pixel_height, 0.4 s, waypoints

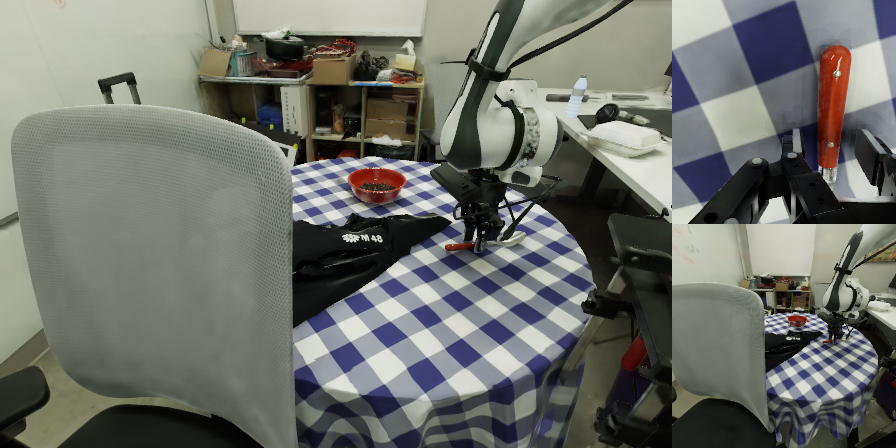R 308 454 651, 0 100 0, -19 0 98, 42. Camera 470, 0 53 85, 100 0 0

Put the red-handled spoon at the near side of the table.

R474242016500500500458
